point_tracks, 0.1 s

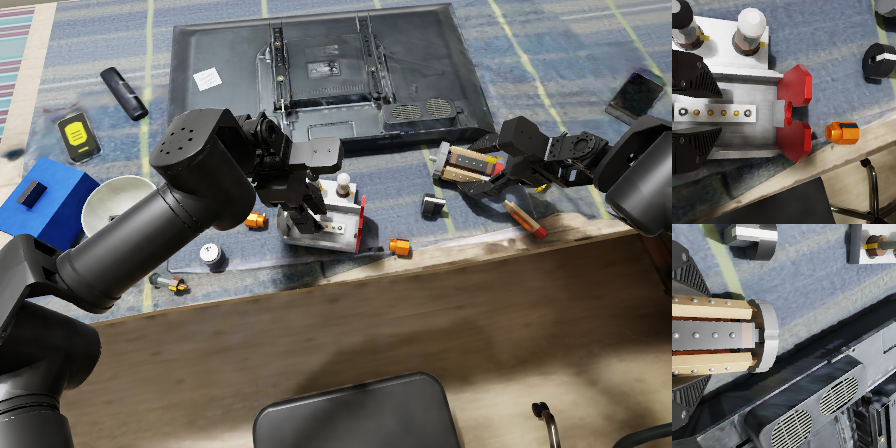R 274 -116 761, -44 -4 90, 31 -94 11, 70. L -37 -10 704, 33 40 85, -13 91 -38, 28. Camera 691, 0 -39 -92
0: (518.2, 162.2, 0.653)
1: (461.4, 188.6, 0.756)
2: (473.2, 148.8, 0.766)
10: (289.8, 188.4, 0.602)
11: (315.2, 230.2, 0.695)
12: (319.0, 207.5, 0.713)

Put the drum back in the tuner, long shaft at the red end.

0: (521.1, 159.6, 0.642)
1: (465.8, 177.7, 0.747)
2: (472.4, 155.3, 0.752)
10: (287.6, 179.3, 0.574)
11: (314.3, 224.4, 0.667)
12: (318.4, 200.4, 0.686)
